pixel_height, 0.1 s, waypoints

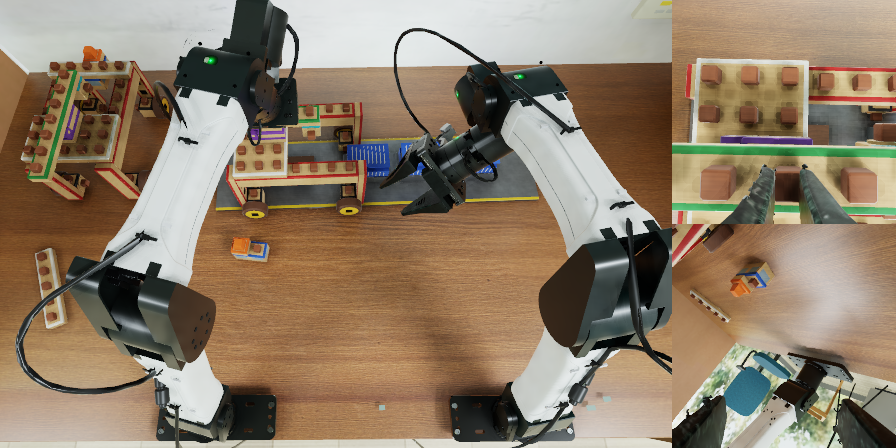R 91 580 272, -72 65 -21, 64 52 -57, 53. L -115 548 412, -3 86 51, 100 1 4, 13. Camera 785, -1 93 36, 100 1 0

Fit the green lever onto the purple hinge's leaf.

R398195205500501500501 L271111234499501501487
